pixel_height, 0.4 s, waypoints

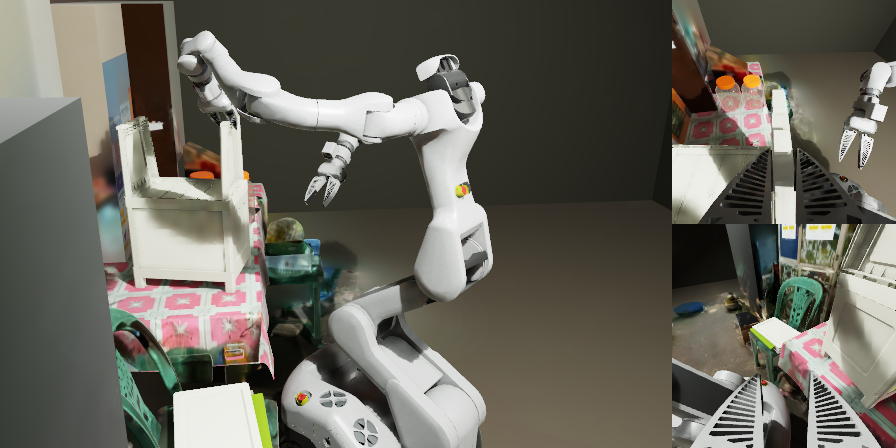R -68 685 2111, -38 56 -74, -89 1 46, 61. L -344 409 2051, 17 72 68, 99 -10 -14, 30. Base. Camera 945, 0 34 94, 100 0 0

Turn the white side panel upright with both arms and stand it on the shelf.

R316201259500500500502 L229126535500500500532 B500500500
